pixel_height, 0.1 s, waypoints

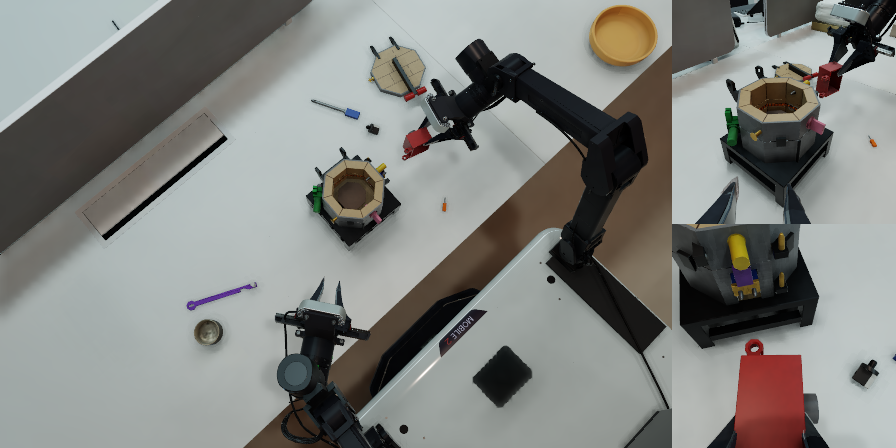R 173 1072 432, -69 64 -34, -44 0 90, 33. L -30 975 96, 19 21 96, 98 1 -19, 27. Camera 1200, -2 98 22, 100 2 0

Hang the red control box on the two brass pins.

R407134155501521500489 L331287224501499500501
